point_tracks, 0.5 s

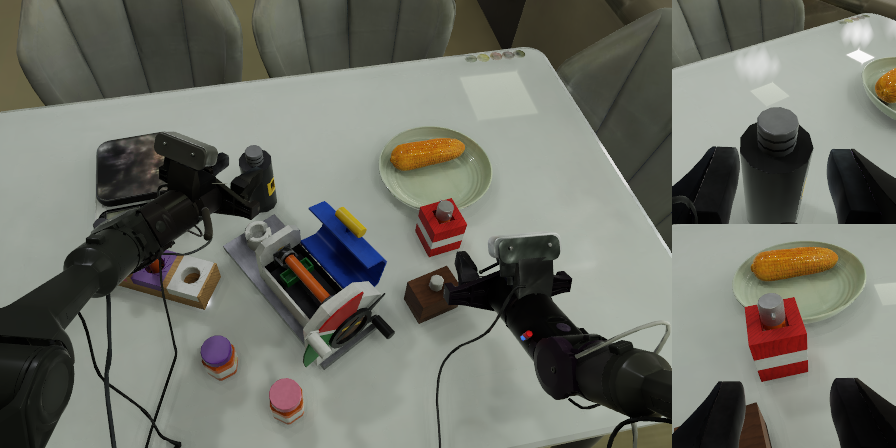R 198 48 735, -18 -43 89, 98 -8 16, 42. L -145 -80 811, 47 -47 75, 87 39 -30, 43. Camera 743, 0 -58 -82
0: (528.2, 311.0, 0.629)
1: (462.1, 261.9, 0.730)
2: (505.9, 257.8, 0.740)
10: (182.1, 205.8, 0.721)
11: (255.1, 177.0, 0.801)
12: (220.2, 161.9, 0.820)

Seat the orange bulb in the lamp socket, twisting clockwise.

0: (493.6, 278.2, 0.678)
1: (437.6, 227.3, 0.772)
2: (480.0, 220.7, 0.779)
10: (182.1, 205.9, 0.721)
11: (255.3, 177.3, 0.801)
12: (219.8, 161.9, 0.820)
